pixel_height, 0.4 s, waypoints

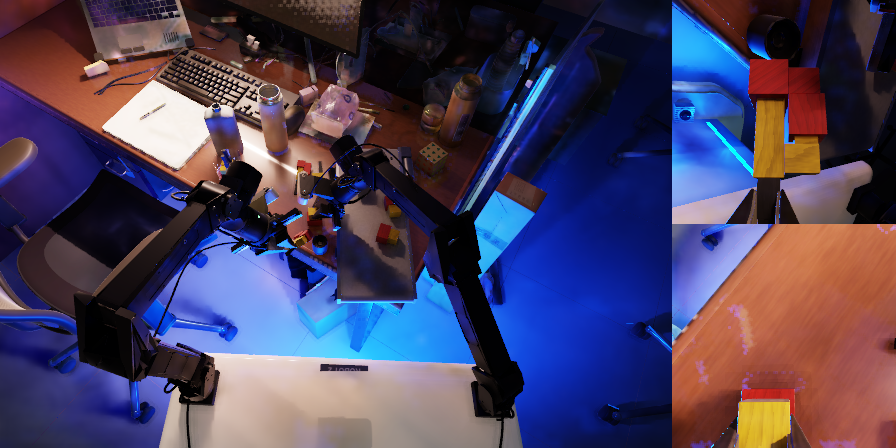R -38 852 546, -60 80 -3, -7 -2 100, 22. L -88 756 400, 54 84 7, 81 -55 21, 11. Camera 897, 1 86 51, 100 -1 0

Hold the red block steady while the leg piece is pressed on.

R314214046498499501489 L289246140500499500489
